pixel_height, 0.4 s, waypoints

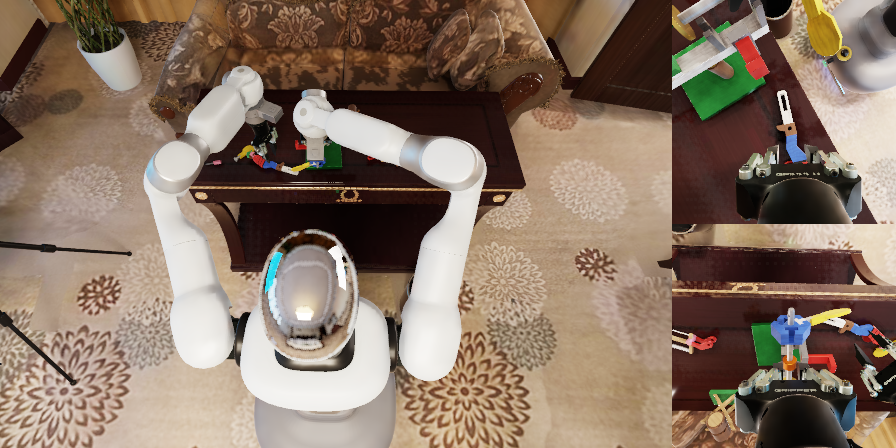R -50 901 796, -1 87 49, -100 0 -2, 20. L -210 998 824, 10 100 -1, -47 4 -88, 37. Camera 1054, 1 87 49, 100 -1 0

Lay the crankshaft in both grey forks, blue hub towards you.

R319147141500500500480 L272157056500500500497
